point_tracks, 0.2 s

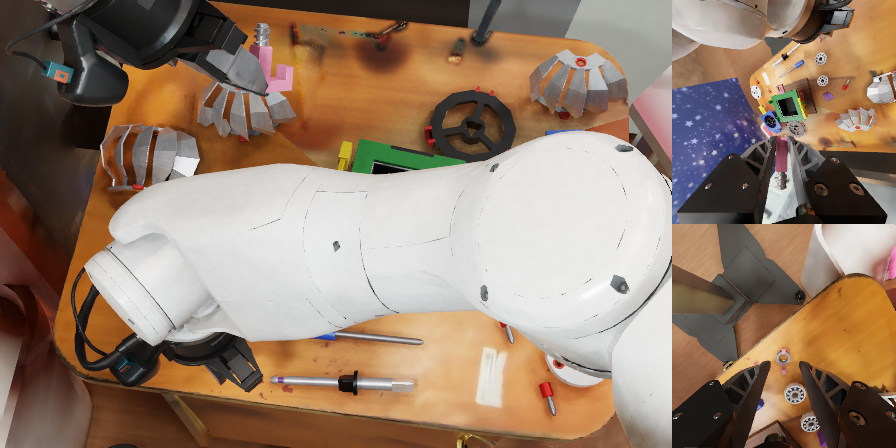R -114 114 898, -1 37 93, -68 -68 27, 38. L -65 -112 724, 57 36 74, -68 -30 67, 12. Camera 924, 0 -39 -92
0: (200.7, 307.7, 0.786)
1: (236.0, 366.5, 0.890)
2: (196.5, 322.3, 0.905)
10: (138.8, -6.2, 0.635)
11: (238.5, 73.9, 0.735)
12: (264.9, 82.1, 0.714)

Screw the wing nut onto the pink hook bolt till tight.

0: (204.2, 313.6, 0.801)
1: (238.8, 371.1, 0.904)
2: (199.3, 327.1, 0.920)
10: (138.3, -5.9, 0.636)
11: (243.2, 75.5, 0.731)
12: (259.4, 80.5, 0.718)
